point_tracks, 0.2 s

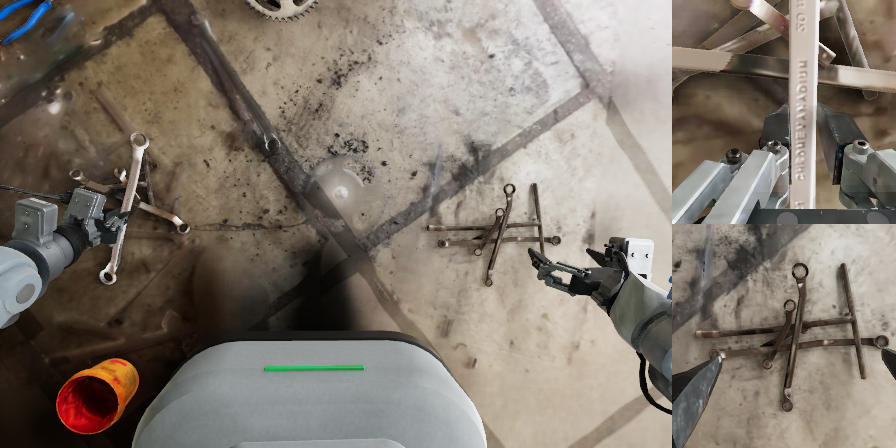R 374 43 610, -5 -40 92, 100 1 6, 101. L -432 -24 741, 4 -34 94, 96 28 6, 17. Camera 789, 6 4 -100
0: (611.0, 290.0, 0.500)
1: (523.0, 249.6, 0.606)
2: (592.3, 249.7, 0.614)
10: (84.1, 233.5, 0.628)
11: (133.6, 214.7, 0.742)
12: (115.7, 209.6, 0.740)

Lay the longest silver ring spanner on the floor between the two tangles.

0: (611.0, 290.0, 0.500)
1: (523.0, 249.6, 0.607)
2: (592.4, 249.7, 0.614)
10: (84.4, 232.8, 0.627)
11: (129.4, 213.0, 0.741)
12: (119.6, 210.2, 0.740)
